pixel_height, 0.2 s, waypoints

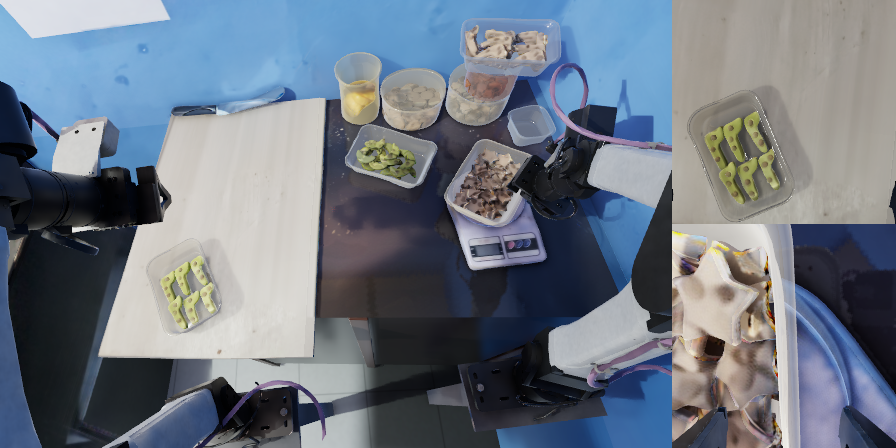R 306 648 378, -10 91 40, 78 32 -53, 44. L -324 384 240, -6 88 47, 99 1 11, 90. Camera 703, -10 89 45, 99 11 0

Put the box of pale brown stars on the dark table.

R522192054499500499456 L131204319
